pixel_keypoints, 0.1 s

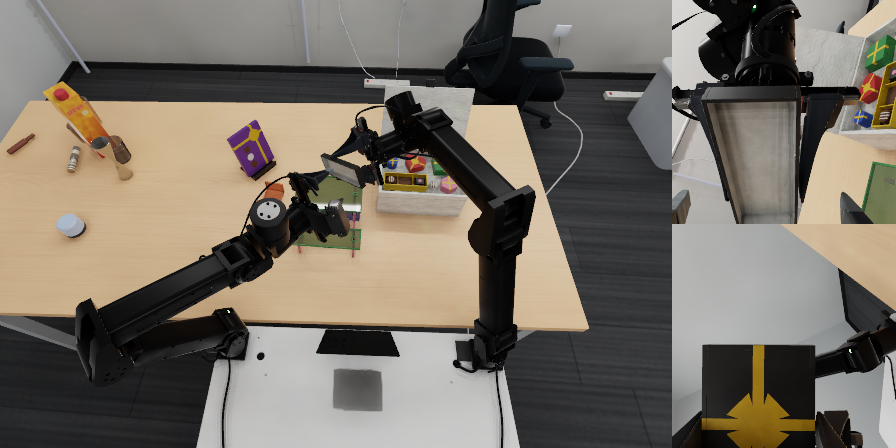R 8 -127 801, -93 36 3, 31 73 61, 50. L -6 -77 755, 65 -63 43, 30 73 62, 70. Camera 905, -2 -51 -86

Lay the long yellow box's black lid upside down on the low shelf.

R554385500500398504507430496 L466484511510455506498408513
